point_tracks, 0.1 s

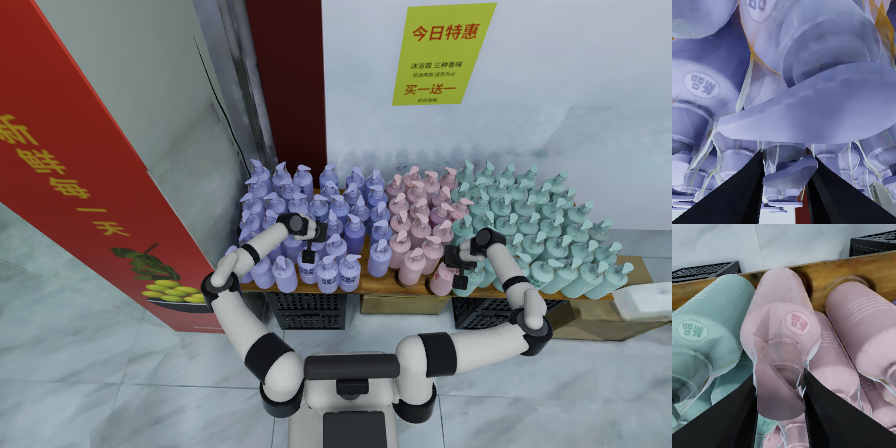R 408 139 1226, 4 39 92, -98 -14 10, 32. L -77 36 1284, 5 13 99, -99 -11 7, 30. Camera 1308, 0 -53 -85
0: (463.8, 253.2, 1.115)
1: (461.2, 265.2, 1.223)
2: (446.0, 262.9, 1.228)
10: (310.8, 230.1, 1.165)
11: (308.1, 233.2, 1.285)
12: (321.7, 234.7, 1.282)

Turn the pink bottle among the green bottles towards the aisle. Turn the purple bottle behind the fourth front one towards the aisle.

0: (465.0, 251.3, 1.113)
1: (458.8, 261.4, 1.225)
2: (447.2, 262.0, 1.224)
10: (317.4, 228.1, 1.161)
11: (309.9, 233.6, 1.276)
12: (320.4, 231.0, 1.282)
